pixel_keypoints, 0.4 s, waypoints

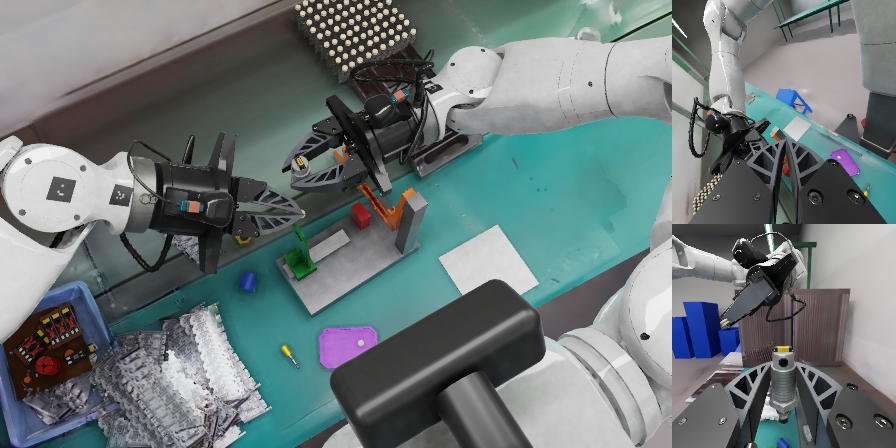R -46 -61 845, -88 44 -17, -47 -82 32, 24. L -49 -12 761, 86 9 51, -15 99 8, 8. Camera 1071, 0 -36 -93

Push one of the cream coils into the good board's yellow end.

R547368500468437505460418496 L323411564429405530425380535
